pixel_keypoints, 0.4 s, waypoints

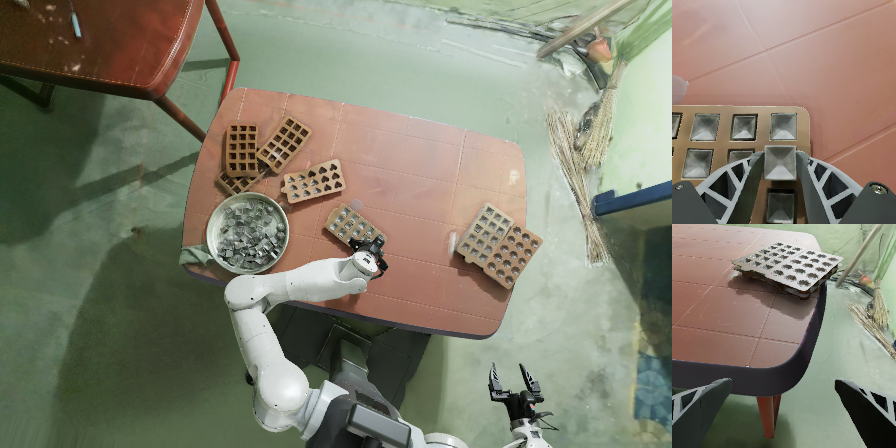R 529 450 1160, 2 -71 71, 100 2 -1, 82. L 127 73 1274, 31 -26 92, 79 61 -9, 24. Camera 1318, 0 -15 -99

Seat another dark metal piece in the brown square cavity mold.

L529550501541537501534528501
